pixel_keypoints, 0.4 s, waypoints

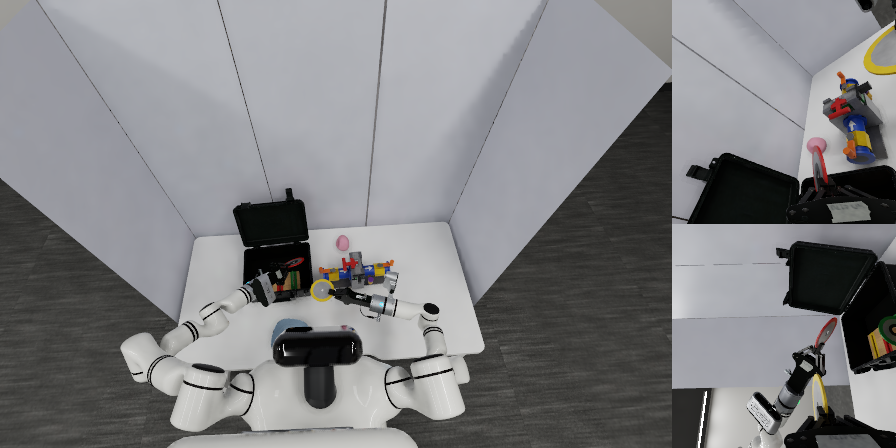R -15 229 1164, -97 -20 15, 2 55 83, 3. L -176 155 1262, 57 -36 74, 31 93 22, 3. Camera 1376, -2 -56 -83

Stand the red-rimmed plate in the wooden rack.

R530615499495601503496603496 L429570546446554556444550560
